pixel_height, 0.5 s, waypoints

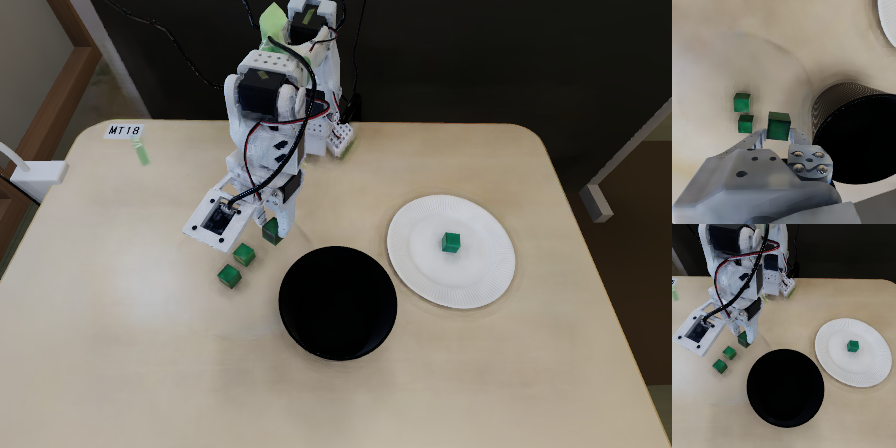R -53 349 219, -4 98 -17, 89 -4 -45, 20. Camera 456, 3 84 54, 100 -4 0

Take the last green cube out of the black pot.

R262219067514481500480
